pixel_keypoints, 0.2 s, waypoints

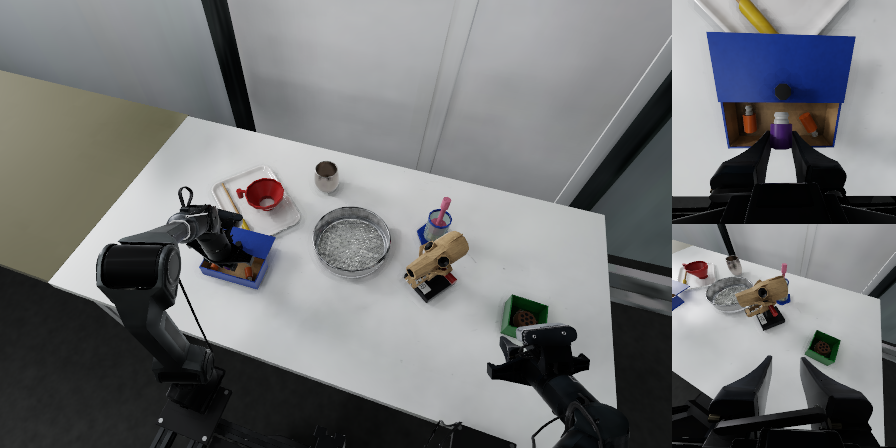R 330 217 724, -6 -24 97, 100 -8 4, 34. L -272 100 998, 3 51 86, 95 24 -18, 26. Camera 928, -1 -58 -82

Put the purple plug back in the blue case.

R718739500665679500693675500 L380532510400567511388561509
